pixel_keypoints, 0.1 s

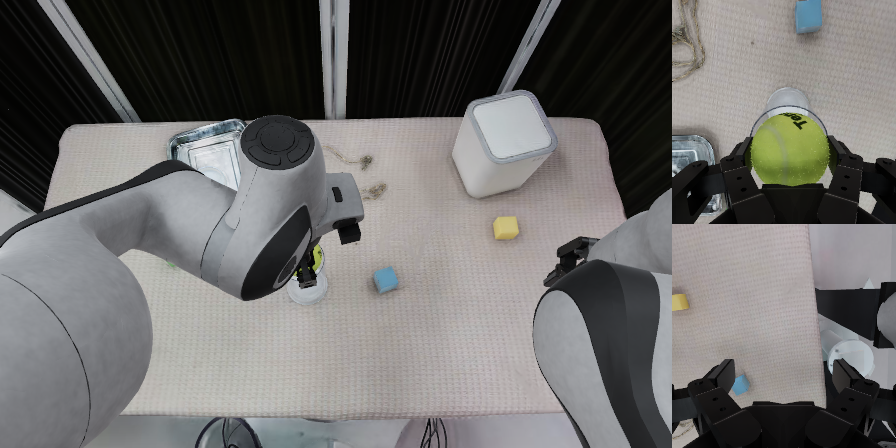R 265 115 573, -4 42 91, -13 90 -42, 85. L -55 50 746, 0 39 92, 25 89 -38, 60. Camera 875, 1 -38 -92

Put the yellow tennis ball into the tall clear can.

L459504500469568509462527492
